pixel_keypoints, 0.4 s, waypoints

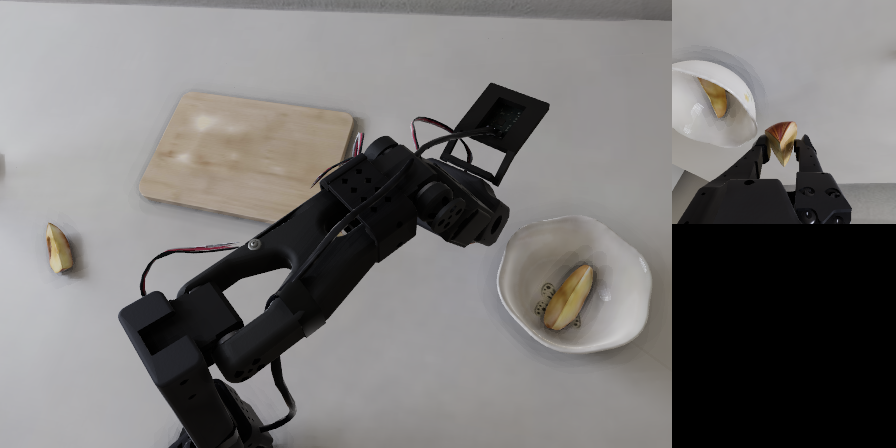R 115 -8 441, 50 14 85, -74 -45 50, 21. Camera 488, -13 -45 -88

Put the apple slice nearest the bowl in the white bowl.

R680478450735546453694515455
